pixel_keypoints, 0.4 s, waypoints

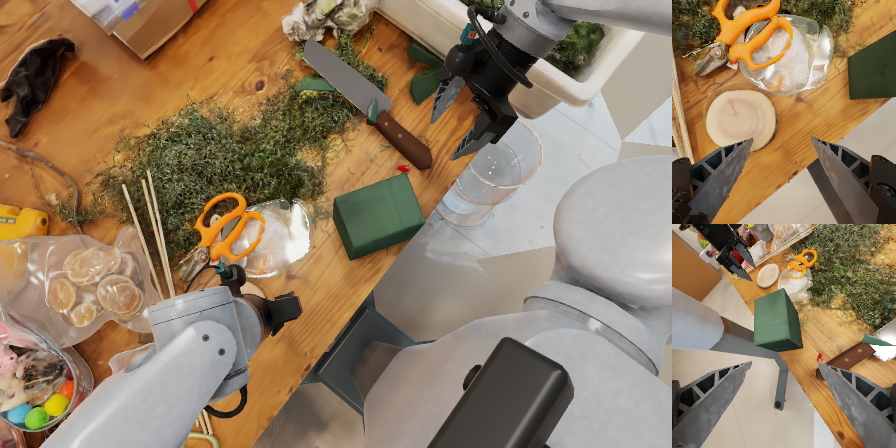R 157 -127 627, -40 61 68, -23 -79 57, 76. L -106 138 664, 7 9 99, 96 -29 -4, 70. Camera 765, 1 -23 -97

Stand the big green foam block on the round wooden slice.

R662272507621411507596349502 L407642476462619474407619486
